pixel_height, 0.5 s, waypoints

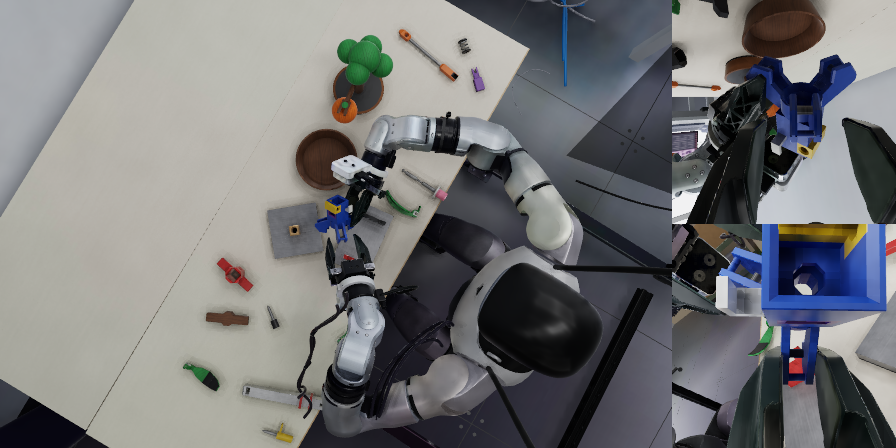R 29 947 44, -37 23 -90, -67 60 43, 16. L 15 901 0, -21 60 77, -98 -17 -14, 40. Camera 1083, 0 100 4, 100 0 0

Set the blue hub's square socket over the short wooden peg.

R350218136500500500485 L342236171499500500501
